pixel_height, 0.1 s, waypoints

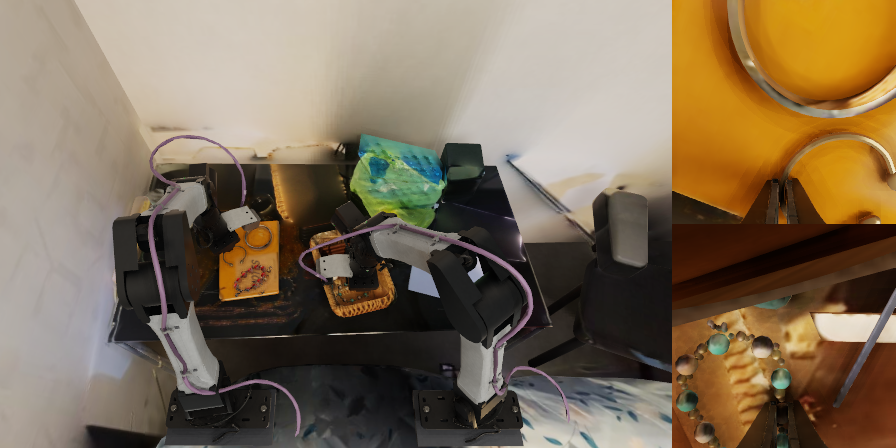R 55 874 365, -14 99 -1, -9 0 100, 5. L -252 859 450, 9 99 4, 59 -2 -80, 3. Camera 893, 1 86 52, 100 -1 0

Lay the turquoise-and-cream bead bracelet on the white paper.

R356284015499501499495 L228246037501500500497
